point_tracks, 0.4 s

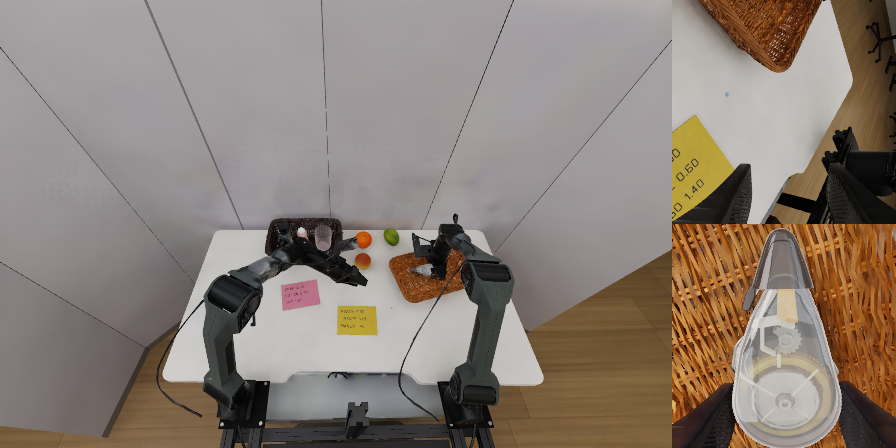R 367 173 1049, 0 65 76, 4 -76 65, 55. L 73 181 862, 81 48 33, 47 -20 -86, 42. Camera 972, -1 -64 -77
0: (441.2, 251.3, 0.958)
1: (434.2, 278.3, 1.024)
2: (430.4, 261.2, 1.074)
10: (327.9, 265.1, 0.822)
11: (364.9, 281.5, 0.836)
12: (354.1, 281.8, 0.889)

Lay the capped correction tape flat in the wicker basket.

0: (441.4, 253.1, 0.962)
1: (433.8, 275.5, 1.040)
2: (431.8, 267.5, 1.063)
10: (328.0, 265.1, 0.823)
11: (365.0, 281.4, 0.836)
12: (354.2, 281.9, 0.889)
